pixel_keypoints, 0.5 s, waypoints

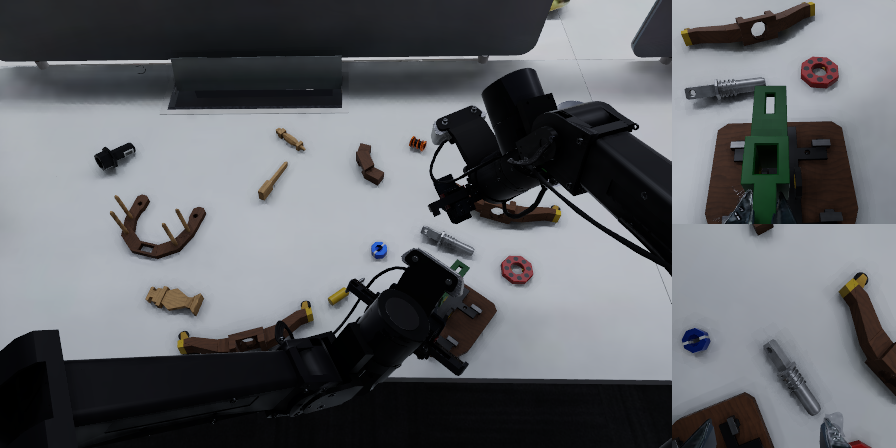R 178 -37 677, -20 18 96, 89 -38 26, 52. L 126 105 640, 58 -25 78, 74 55 -38, 10. Camera 707, -3 -54 -84

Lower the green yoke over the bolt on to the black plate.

R706409495640450509689436492 L559679518608624517596610511
